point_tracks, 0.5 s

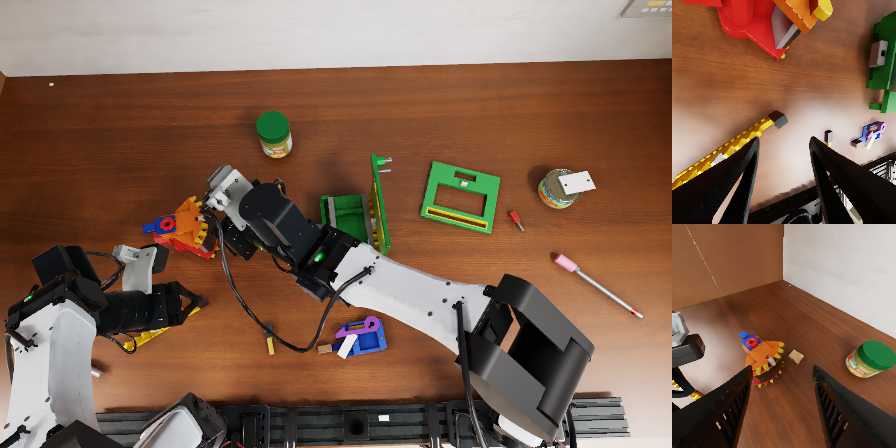R -182 -29 667, -74 -33 59, 58 -76 30, 61. L -264 135 704, 35 8 93, 92 -19 -33, 49. Camera 785, -1 -36 -93
0: (271.4, 231.4, 0.596)
1: (206.5, 225.4, 0.655)
2: (239.7, 187.8, 0.679)
10: (122.2, 310.9, 0.593)
11: (197.5, 300.4, 0.693)
12: (165.1, 305.6, 0.716)

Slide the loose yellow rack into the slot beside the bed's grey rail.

0: (271.4, 231.4, 0.596)
1: (206.3, 225.5, 0.655)
2: (239.8, 187.6, 0.679)
10: (118.4, 305.5, 0.582)
11: (189.5, 287.0, 0.690)
12: (159.9, 310.7, 0.702)
